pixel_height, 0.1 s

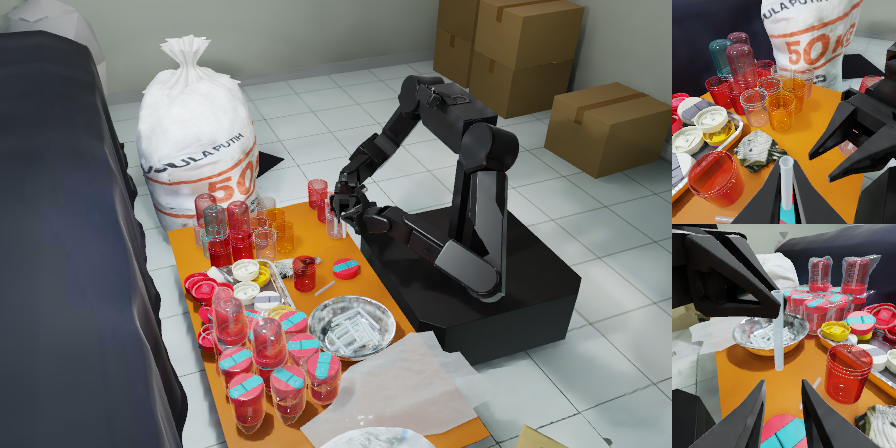R 25 1089 1614, -8 11 -99, -99 6 8, 27. L 28 1040 1557, -76 32 56, 60 1 80, 8. Camera 1268, 0 56 83, 100 0 0

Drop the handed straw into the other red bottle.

R345225183497499500501 L345217228500500500498
